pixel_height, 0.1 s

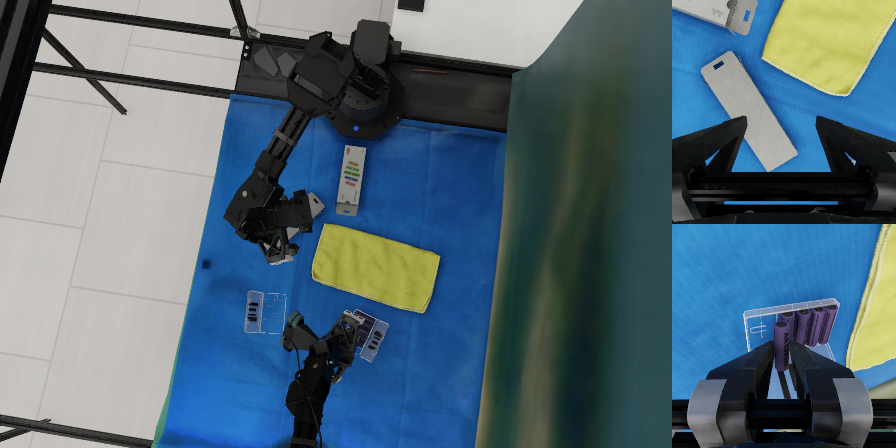R 32 1265 -33, 32 92 21, 35 -32 88, 12. L -101 1190 206, 43 90 4, 18 -5 -98, 65. Camera 1302, 0 98 18, 100 0 0

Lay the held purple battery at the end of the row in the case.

R352341037499500500494 L287224096501463509502
